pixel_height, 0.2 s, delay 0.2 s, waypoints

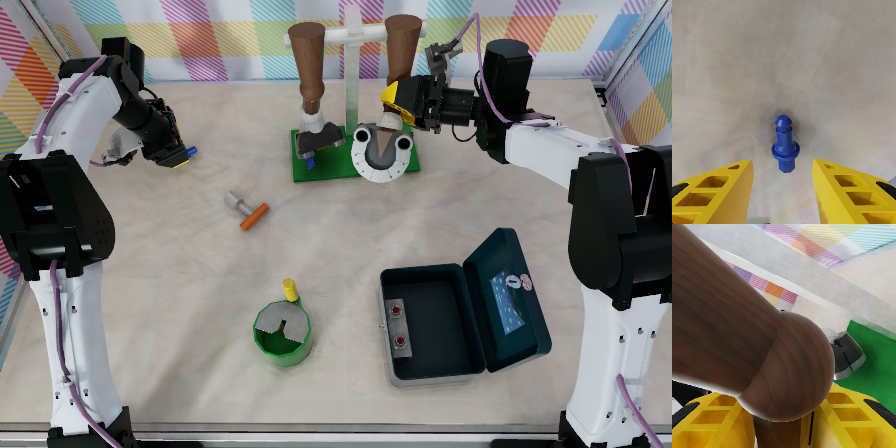R 76 525 528, -95 13 28, 24 89 39, 29. L -326 661 548, 15 96 25, -38 -18 91, 38. Camera 701, -2 87 49, 100 2 0

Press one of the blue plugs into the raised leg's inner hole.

R389101175501501499471 L190147027503502497499
